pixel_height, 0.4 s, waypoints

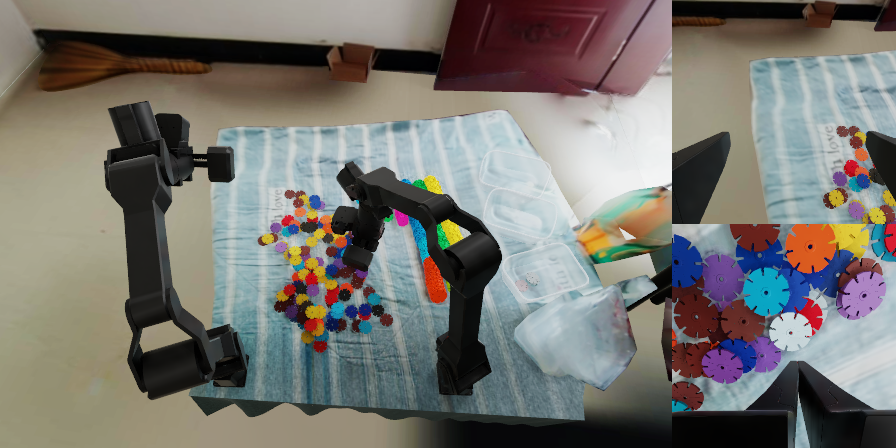R 75 824 474, 0 100 1, 39 -1 92, 0. L -272 562 525, 5 63 78, 100 -1 -5, 86. Camera 862, 0 83 55, 100 0 0

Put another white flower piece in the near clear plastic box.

R365248035500499500500 L196158300
